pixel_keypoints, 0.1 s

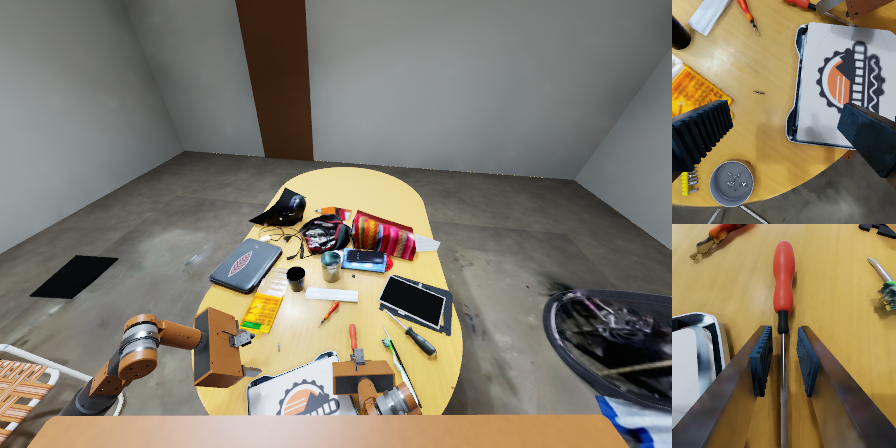R 65 432 728, -4 19 98, 100 -1 4, 20. L -226 347 611, 42 57 71, 43 57 -70, 88. Base. Camera 820, 1 -78 -63

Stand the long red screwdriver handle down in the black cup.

R526730506515703505524704504 L381680500420724500413666500
